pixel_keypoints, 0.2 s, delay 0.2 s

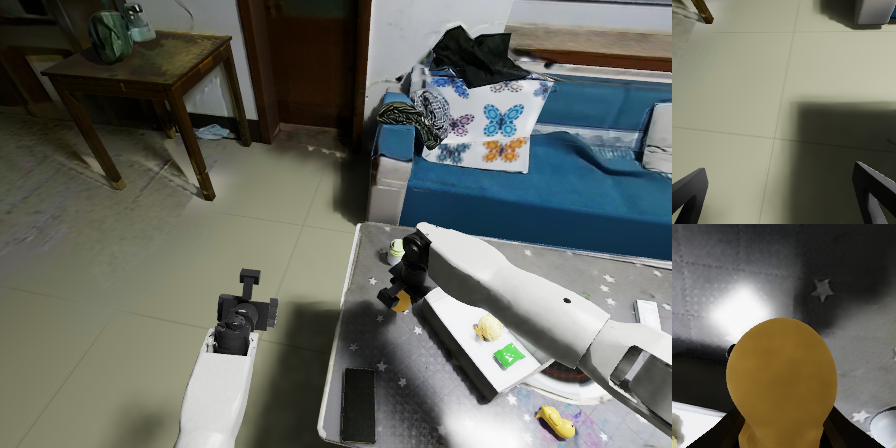R 185 185 849, 1 70 72, -65 -54 53, 37. L -211 195 839, -6 -11 99, 99 13 8, 89. Base. Camera 856, 0 -69 -72

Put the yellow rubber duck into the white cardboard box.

R604564504597610515591602492 L407644500440619500394612500 B500500500
